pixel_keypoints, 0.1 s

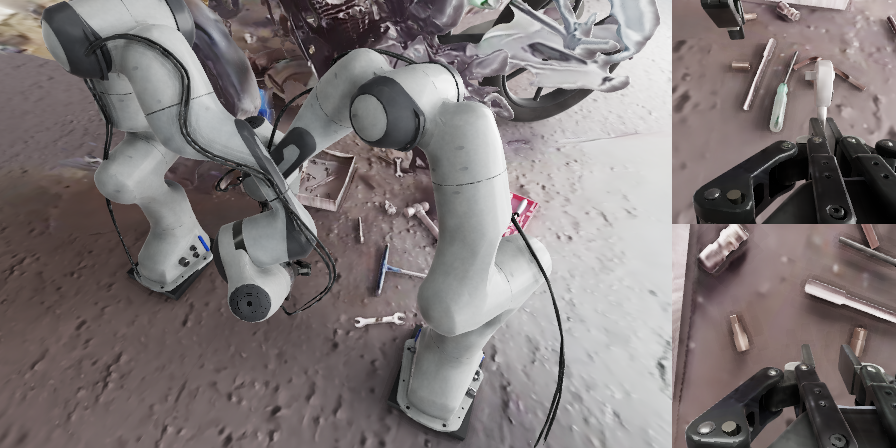R -192 -14 1147, 3 65 76, -5 76 -65, 26. L -116 94 960, 7 -11 99, 99 8 -6, 7. Camera 898, 1 -67 -74

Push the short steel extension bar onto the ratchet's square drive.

R434439525440472525440492520 L444572500459556500450555500
